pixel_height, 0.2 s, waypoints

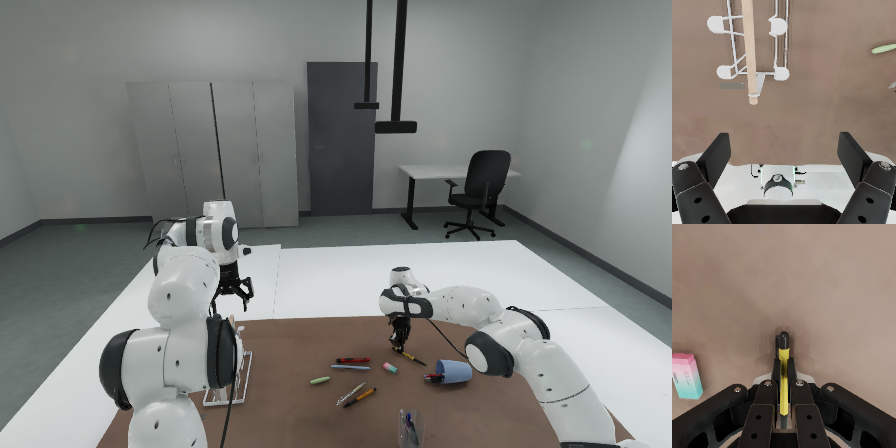R 255 961 1111, 4 99 -10, 64 5 76, 9. L -324 639 903, 5 99 -15, 99 -3 13, 88. Camera 976, 0 36 93, 100 0 0

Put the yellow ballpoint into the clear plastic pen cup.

R400341064495491507491 L230312337500500500501
